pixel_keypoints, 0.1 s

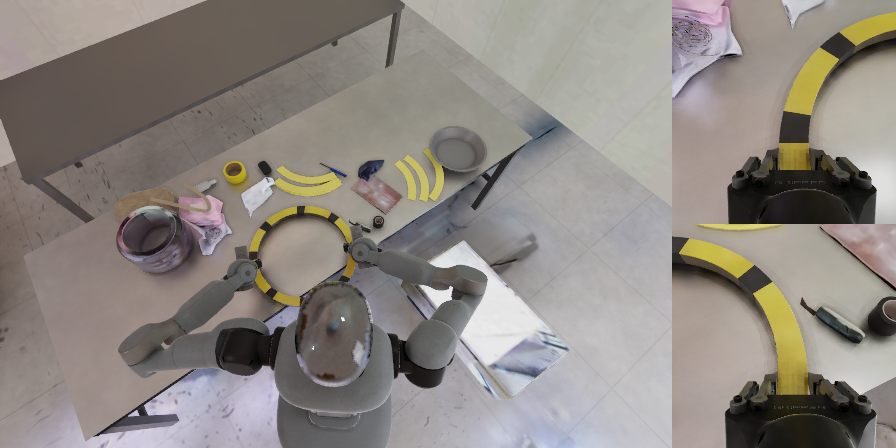R 66 87 1527, -9 -3 100, 98 -17 8, 35. L -345 161 1493, -9 -2 100, 98 -18 9, 35. Camera 1431, 0 -45 -89

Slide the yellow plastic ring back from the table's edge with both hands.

R512524506507521507512521505 L408553507415546506410548507
